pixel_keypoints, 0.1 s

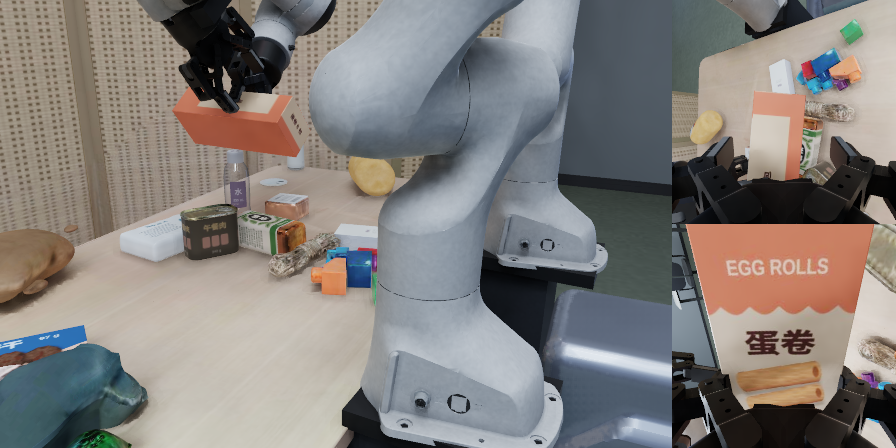R -153 -181 1007, -16 83 -54, 31 56 77, 76. L -139 -209 908, 48 61 63, -34 79 -51, 85. Camera 424, 0 -94 -33

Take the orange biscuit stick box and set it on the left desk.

R425267498397308499420365495 L357203517392331518423260511
